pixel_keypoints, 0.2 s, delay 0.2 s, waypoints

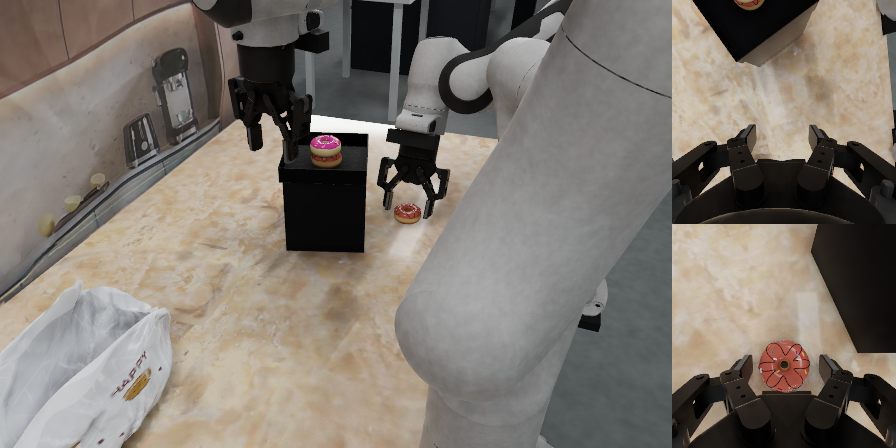R 144 -30 1157, -15 96 23, -91 -22 34, 72. L -92 -112 834, 0 84 55, 79 34 -51, 58. Camera 631, 0 -84 -55

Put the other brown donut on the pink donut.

R583391500592485501551472500 L433263501459397498418374502
